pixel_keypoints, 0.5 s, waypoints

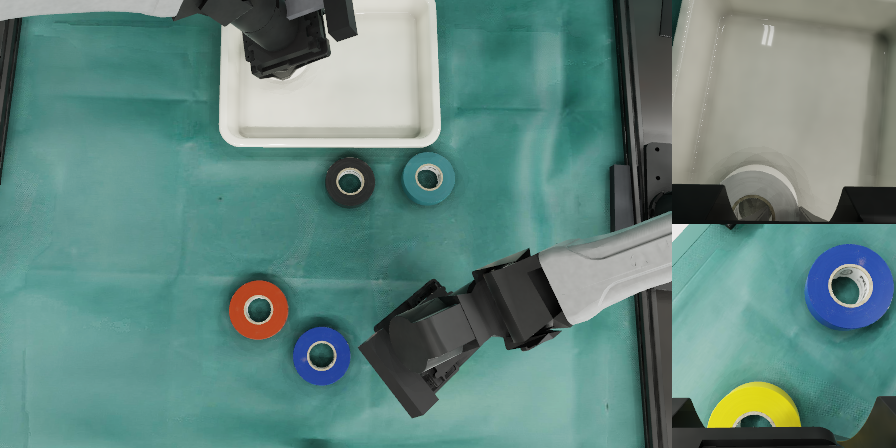R 119 134 771, -34 40 85, -61 -78 13, 47. L -74 -213 802, 39 10 92, 14 98 -17, 23. Camera 797, 4 -17 -98

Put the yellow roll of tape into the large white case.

R640616496605684498574625496 L396215519445277519444256514
